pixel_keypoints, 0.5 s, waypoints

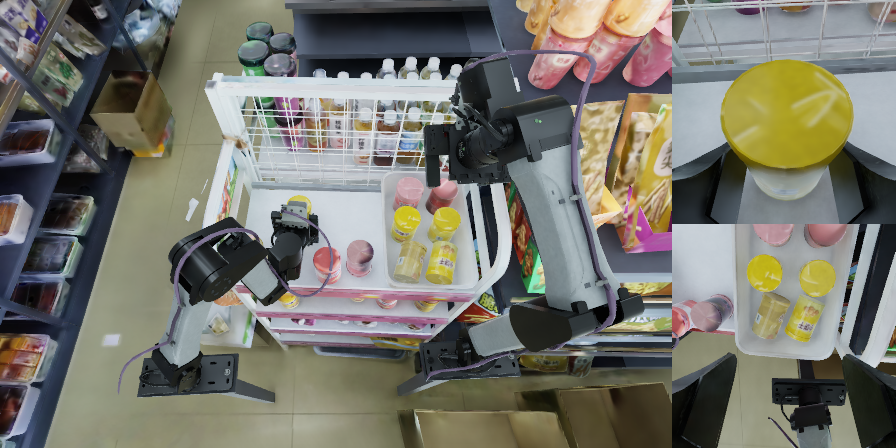R 219 -81 684, -2 -1 100, 100 -5 2, 87. L -93 -23 981, 9 -82 56, 100 9 -3, 60. Camera 896, -1 -46 -89

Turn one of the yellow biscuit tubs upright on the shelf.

L458546498478488495452485496
